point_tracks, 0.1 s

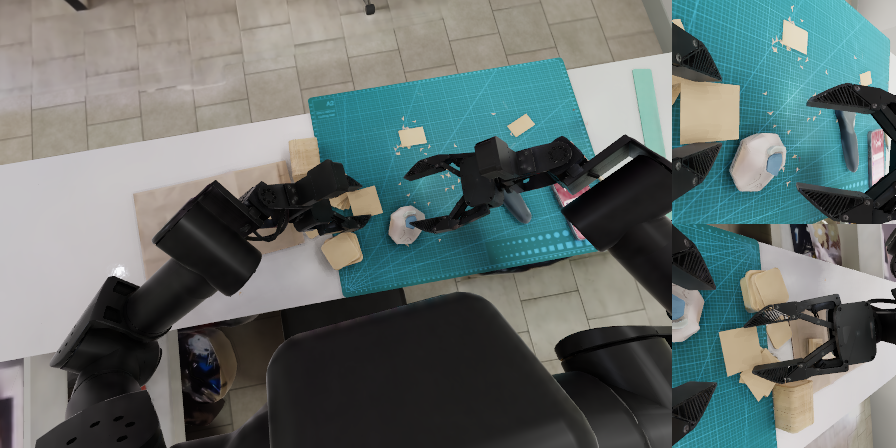R 137 -42 643, -76 18 63, -7 -98 20, 84. L 48 -43 686, 70 -7 71, 27 95 -17, 58. Camera 719, 0 -18 -98
0: (472.5, 185.5, 0.568)
1: (411.8, 228.6, 0.633)
2: (405.3, 175.7, 0.654)
10: (316.1, 205.0, 0.601)
11: (365.6, 221.2, 0.680)
12: (354.5, 184.9, 0.693)

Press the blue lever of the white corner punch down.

0: (478.5, 201.8, 0.545)
1: (418.0, 241.7, 0.625)
2: (415.8, 187.1, 0.645)
10: (320.1, 210.4, 0.610)
11: (368.7, 222.8, 0.689)
12: (356.8, 189.3, 0.702)
